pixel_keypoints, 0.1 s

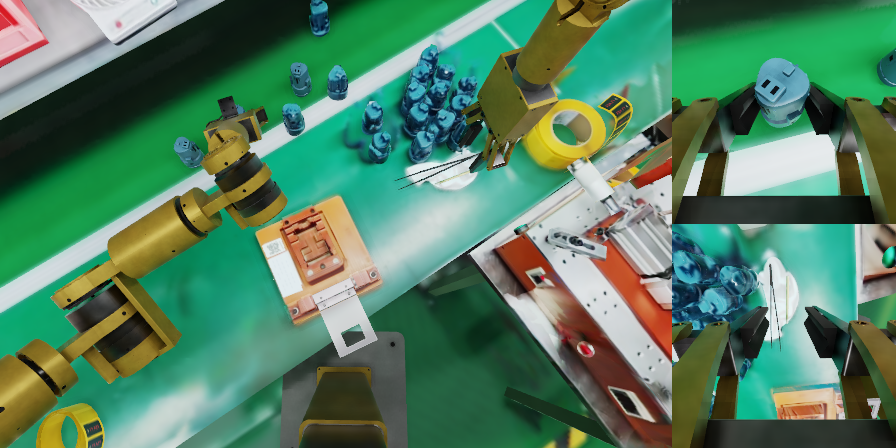R 240 -124 687, 2 24 97, 31 92 -24, 39. L -204 -223 820, -18 -37 91, 94 -32 6, 42. Camera 766, -2 -25 -97

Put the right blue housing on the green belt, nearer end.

R660345500628372501642420499 L401358510422338509386355508
